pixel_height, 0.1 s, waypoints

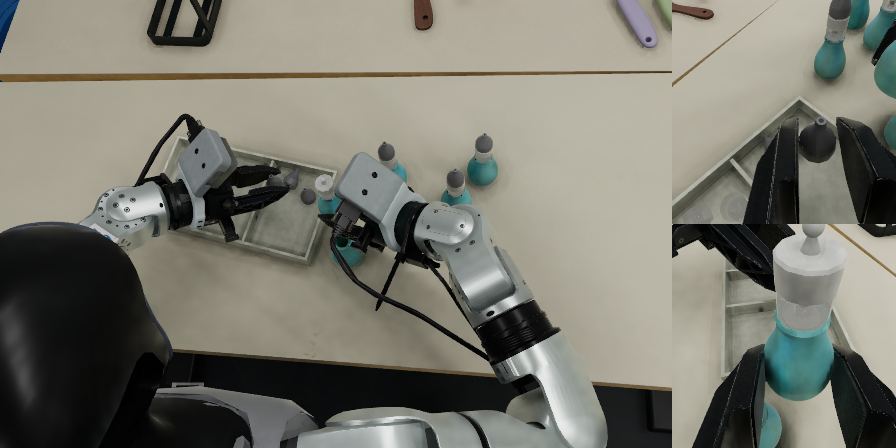R -120 655 297, -82 37 44, 48 1 88, 30. L -191 656 331, 80 46 39, 44 -1 -90, 19. Camera 742, -16 91 38, 98 18 0

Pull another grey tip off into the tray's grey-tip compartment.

R334205087500501500470 L278196036498497504481
